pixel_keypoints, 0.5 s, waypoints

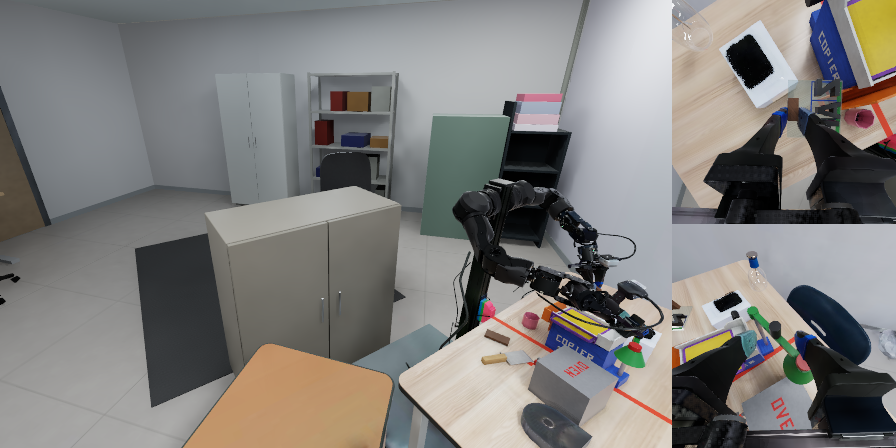R 803 270 850, 88 45 18, -1 39 -92, 47. L 951 236 1162, 4 98 -20, -100 3 -5, 12. Camera 843, 0 -92 -39

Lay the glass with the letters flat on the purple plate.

R765623500786637504809665495 L749545437758597434763596438
